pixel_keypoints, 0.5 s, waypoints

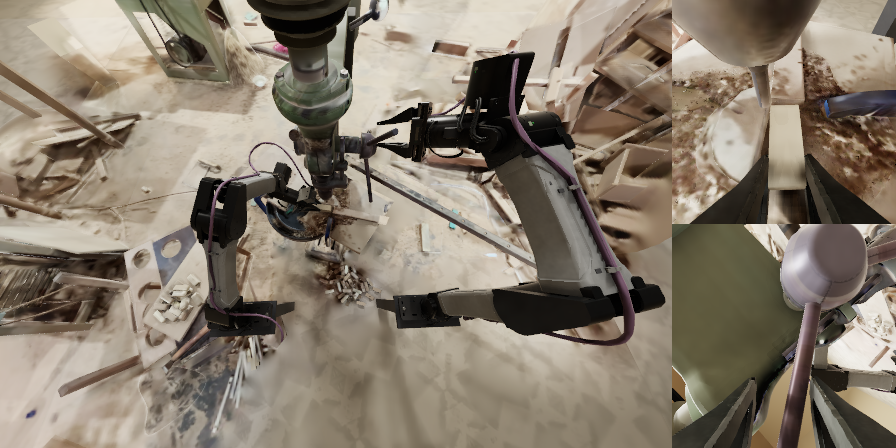R 102 -195 409, -87 -18 45, 7 88 47, 36. L -75 -72 771, 86 31 41, -16 92 -36, 22. Camera 713, 0 -35 -94

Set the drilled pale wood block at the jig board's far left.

R609364466543348442542388440 L441451461470472468471465458
